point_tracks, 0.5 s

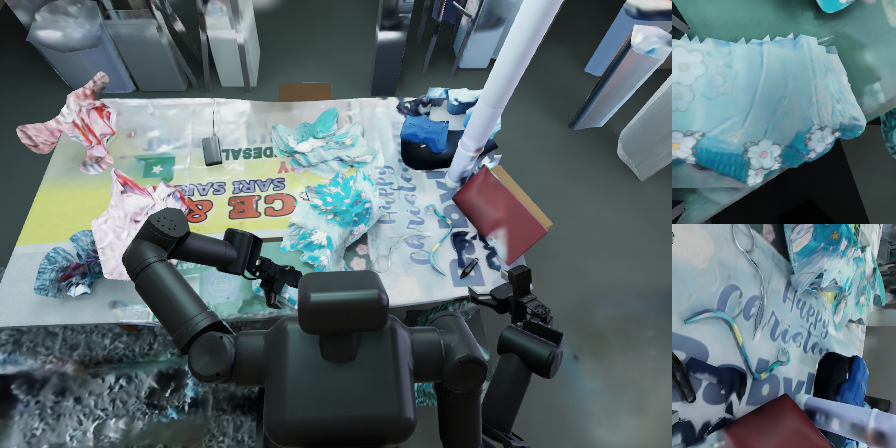R 423 158 1116, -34 -39 86, 91 -35 20, 107. L -159 232 1292, 36 57 74, -37 82 -45, 107. Camera 1241, 2 -48 -88
0: (512.6, 302.2, 1.013)
1: (463.8, 287.1, 1.104)
2: (500.6, 270.4, 1.128)
10: (271.0, 276.5, 1.203)
11: (280.2, 310.6, 1.264)
12: (296.2, 276.7, 1.320)

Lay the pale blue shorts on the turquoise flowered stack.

10: (271.2, 273.7, 1.197)
11: (283.1, 302.6, 1.266)
12: (294.1, 279.4, 1.305)
